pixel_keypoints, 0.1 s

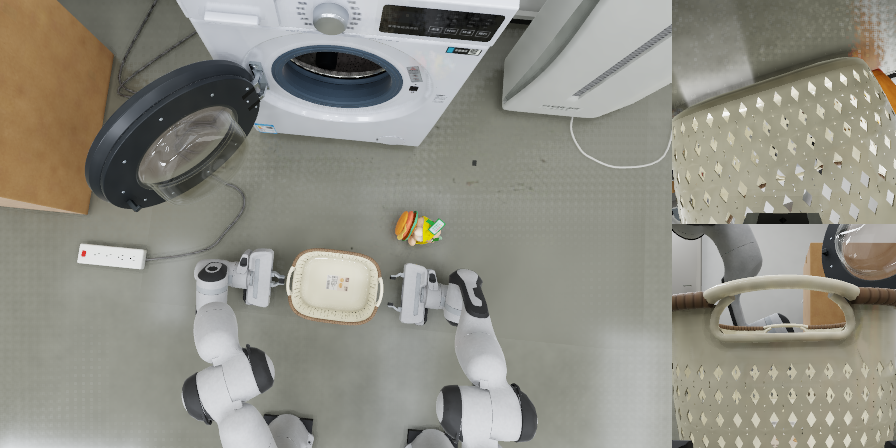R 190 228 1359, -99 -11 -1, 11 -99 10, 78. L -186 191 1365, 99 12 -1, 12 -97 -21, 0. Camera 1452, 0 -10 -99

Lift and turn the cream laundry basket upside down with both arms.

R579605500543620502547576502 L420575500455577499455585499
